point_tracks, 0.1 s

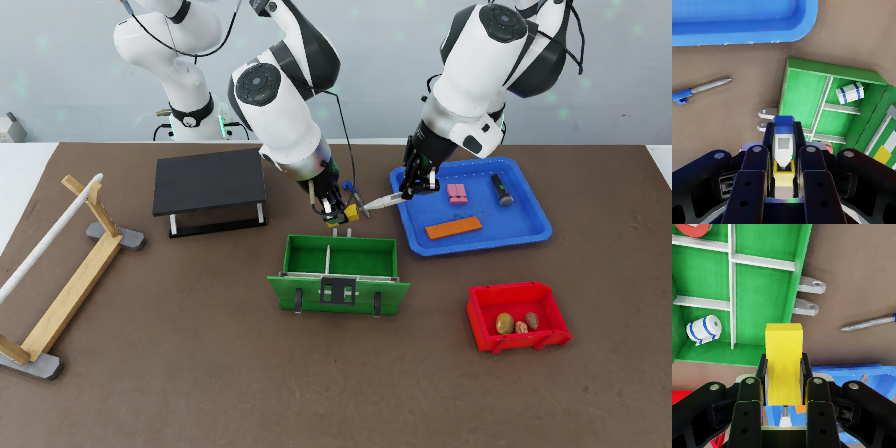R 10 -21 884, 34 52 79, -11 -81 58, 26. L 135 -64 850, -25 59 76, 11 80 -59, 16. Camera 847, 1 -60 -80
0: (318.9, 177.2, 0.790)
1: (342.6, 222.8, 0.871)
2: (340.0, 204.3, 0.898)
10: (433.1, 144.5, 0.758)
11: (408.8, 197.9, 0.839)
12: (404.8, 183.4, 0.861)

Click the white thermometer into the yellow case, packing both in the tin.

0: (318.8, 177.1, 0.790)
1: (341.8, 217.3, 0.879)
2: (340.7, 209.3, 0.890)
10: (431.1, 147.1, 0.761)
11: (405.2, 197.0, 0.846)
12: (403.0, 188.9, 0.858)
